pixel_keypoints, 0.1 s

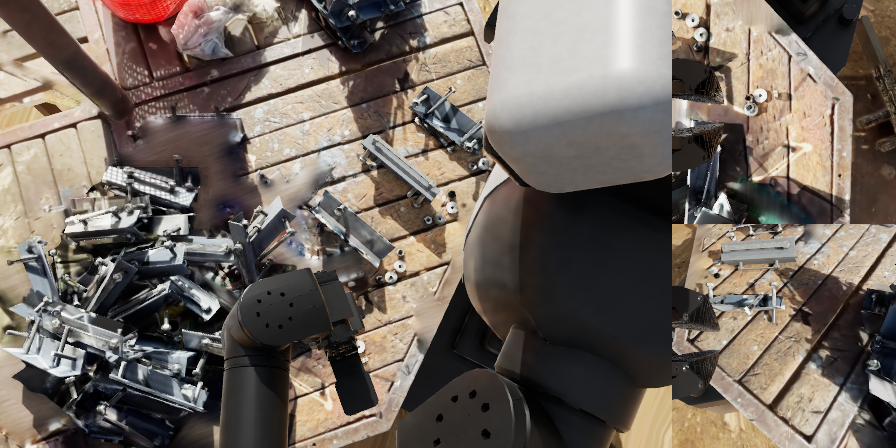R 267 -324 1116, -26 57 78, 54 -59 60, 18. L 1 175 1044, 5 29 96, -94 33 -6, 19. Camera 1165, 0 -17 -99

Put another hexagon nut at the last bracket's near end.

R689135500651225500659211500 L494651496488672497508661496
